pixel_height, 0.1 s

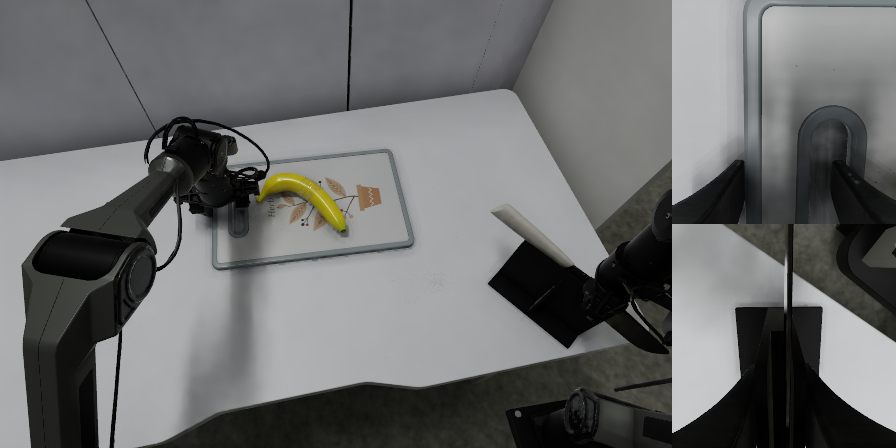R 386 603 217, 6 100 -7, -72 0 -70, 20. L -211 687 433, -4 99 15, 99 1 15, 52. Camera 700, 0 87 50, 100 0 0

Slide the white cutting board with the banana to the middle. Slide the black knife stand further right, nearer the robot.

R597302096500500500480 L226207013501499500501
